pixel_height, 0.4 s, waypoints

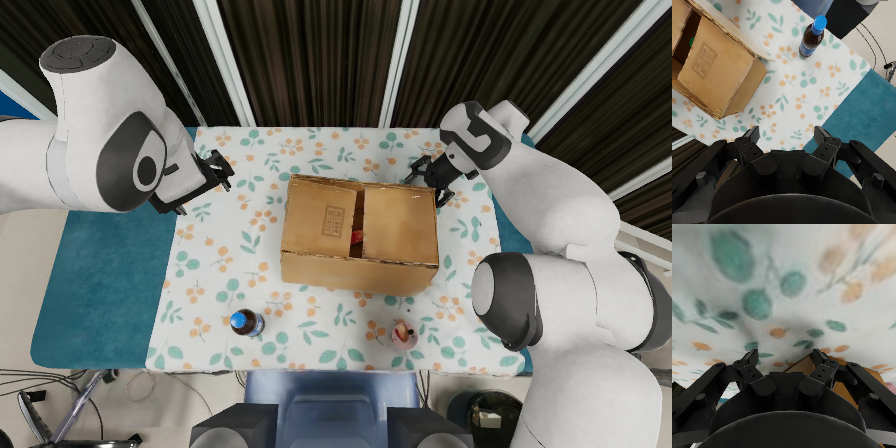R 234 832 421, -53 82 -23, 41 1 -91, 85. L -253 560 275, 0 100 0, -83 0 -55, 85. Camera 850, 0 93 37, 100 -1 0

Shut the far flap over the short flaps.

R414193018500500500501 L204198290500500500501
